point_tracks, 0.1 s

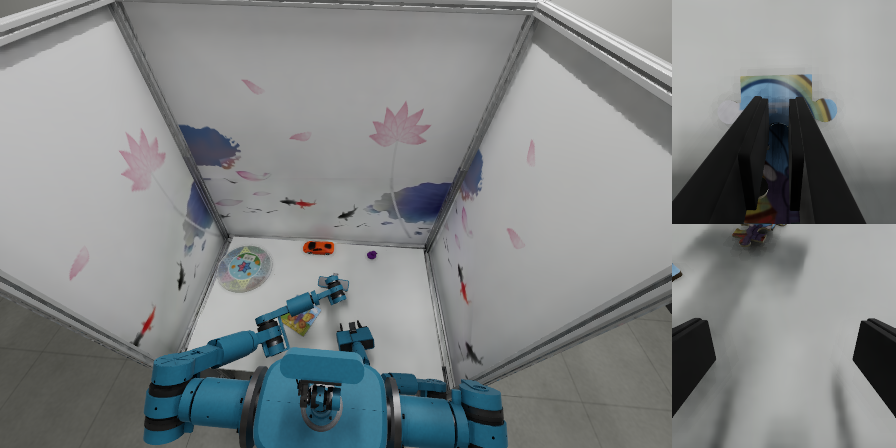R 62 457 1234, -14 -18 97, 99 -12 12, 72. L -6 317 1400, 4 30 95, 99 14 -8, 10. Camera 1294, 1 -65 -76
0: (355.3, 341.2, 1.117)
1: (339.8, 327.1, 1.229)
2: (359.7, 323.6, 1.239)
10: (333.8, 283.9, 1.285)
11: (337.7, 286.5, 1.398)
12: (331.9, 285.5, 1.401)

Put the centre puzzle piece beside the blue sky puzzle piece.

0: (355.3, 341.2, 1.117)
1: (339.8, 327.1, 1.229)
2: (359.7, 323.7, 1.239)
10: (333.5, 284.5, 1.287)
11: (336.5, 286.8, 1.401)
12: (332.6, 286.1, 1.402)
